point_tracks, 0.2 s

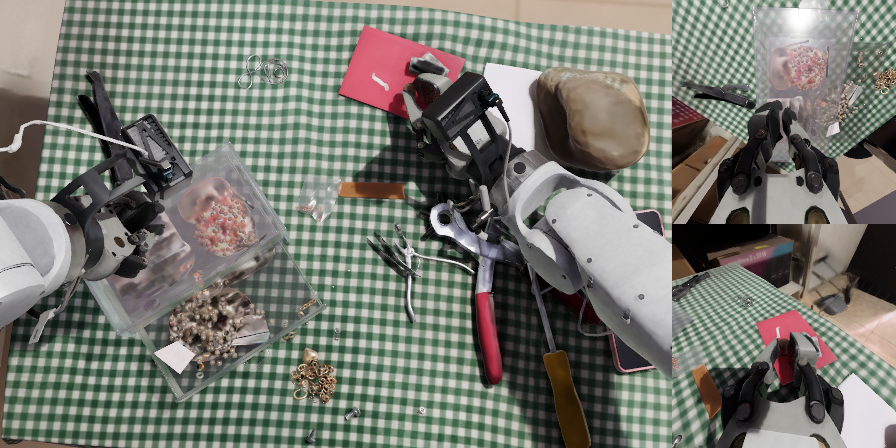R 86 -148 945, -66 -66 36, 73 -67 11, 13. L -190 3 848, 34 -10 93, 59 79 -13, 0. Camera 941, 0 -17 -99
0: (490.5, 159.5, 0.902)
1: (402.2, 101.8, 0.943)
2: (423.7, 82.3, 0.947)
10: (72.2, 241.8, 0.736)
11: (153.5, 234.9, 0.847)
12: (142.3, 219.2, 0.849)

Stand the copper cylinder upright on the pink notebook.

0: (490.6, 159.5, 0.902)
1: (406.5, 98.0, 0.944)
2: (419.3, 86.4, 0.946)
10: (72.4, 244.0, 0.738)
11: (152.9, 238.1, 0.849)
12: (141.8, 222.4, 0.852)
